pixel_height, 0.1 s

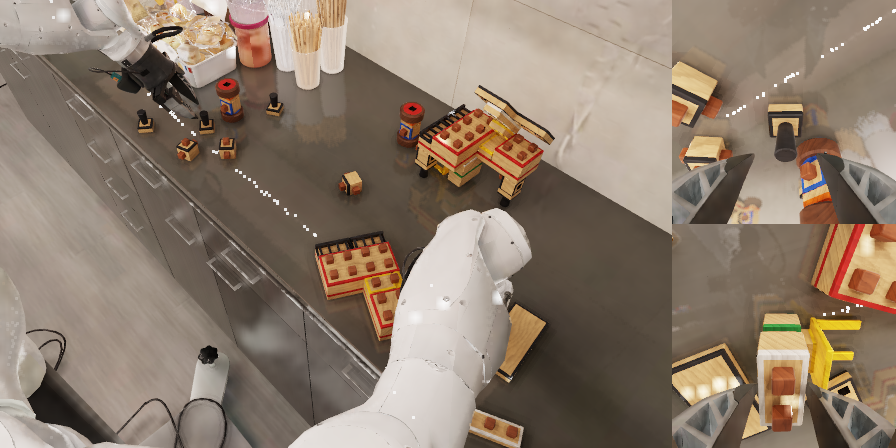R 196 729 410, 16 95 26, -47 -15 87, 31. L -308 745 922, 49 87 7, -13 0 99, 45. Camera 807, 0 78 63, 100 0 0

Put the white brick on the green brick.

R464314073500500500469 L194108063500500500499
